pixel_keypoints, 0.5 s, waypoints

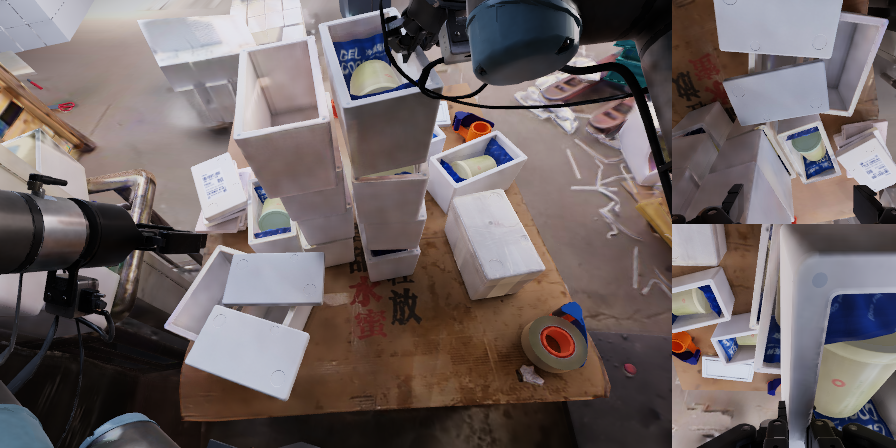R 125 -283 515, -5 -2 100, -98 17 -5, 14. L -247 19 492, 22 5 97, -96 -14 22, 88. Camera 919, -12 -53 -84

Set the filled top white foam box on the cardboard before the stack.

R607160477583237482571239483
